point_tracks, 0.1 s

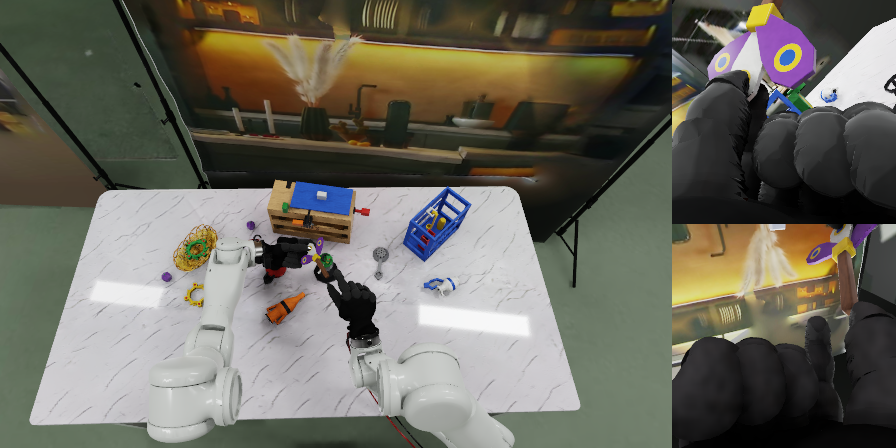R -6 154 1122, -80 -45 38, -40 89 21, 23, tips 0 -130 191, 4 -173 193, 10 -130 121, 20 -128 110, 29 -125 98. L -74 63 1227, 68 -25 -69, 73 31 61, 0, tips -29 152 178, -30 171 178, -16 137 116, -2 136 108, 9 134 100. Camera 1298, 0 -50 -87
0: (370.5, 303.6, 1.076)
1: (336.9, 273.6, 1.117)
2: (330.6, 287.1, 1.126)
3: (0.000, -0.130, 0.191)
4: (0.004, -0.173, 0.193)
5: (0.010, -0.130, 0.121)
6: (0.020, -0.128, 0.110)
7: (0.029, -0.125, 0.098)
10: (287.0, 253.5, 1.310)
11: (313.7, 246.2, 1.233)
12: (308.6, 244.3, 1.221)
13: (-0.029, 0.152, 0.178)
14: (-0.030, 0.171, 0.178)
15: (-0.016, 0.137, 0.116)
16: (-0.002, 0.136, 0.108)
17: (0.009, 0.134, 0.100)

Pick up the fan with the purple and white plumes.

0: (363.6, 299.3, 1.082)
1: (330.6, 268.9, 1.123)
2: (323.9, 283.5, 1.132)
10: (287.0, 253.6, 1.310)
11: (313.7, 246.2, 1.233)
12: (308.6, 244.3, 1.221)
14: (-0.030, 0.172, 0.179)
